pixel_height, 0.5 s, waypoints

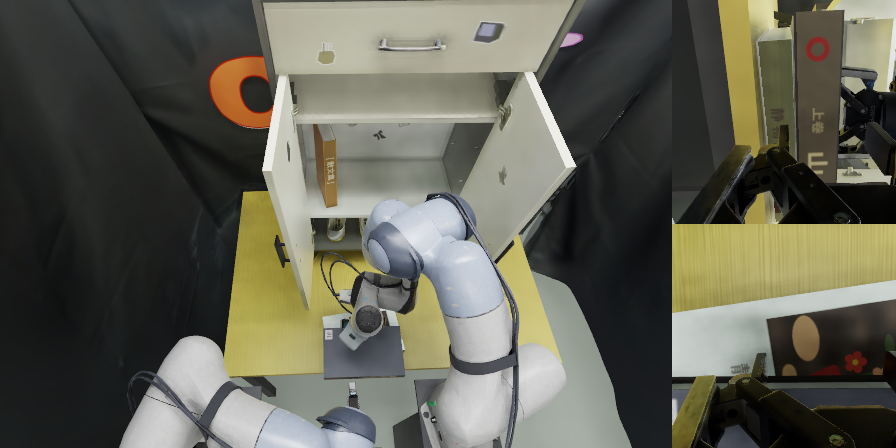R 63 1282 382, 0 97 25, 100 -1 3, 88. L 23 1283 181, -6 0 100, 0 -100 0, 61. Camera 1343, -2 85 53, 100 2 0

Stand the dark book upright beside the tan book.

R362323058500500500499 L352376059500502500501
